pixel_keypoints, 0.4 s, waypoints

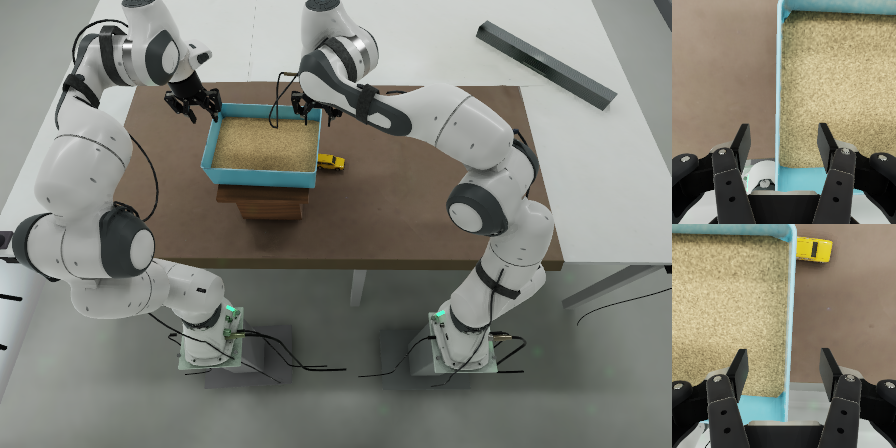R -51 -283 1061, -8 45 89, 100 5 6, 60. L -365 -292 1066, 8 45 89, 100 -2 -8, 60. Camera 1159, 0 -45 -89

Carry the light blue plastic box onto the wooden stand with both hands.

done
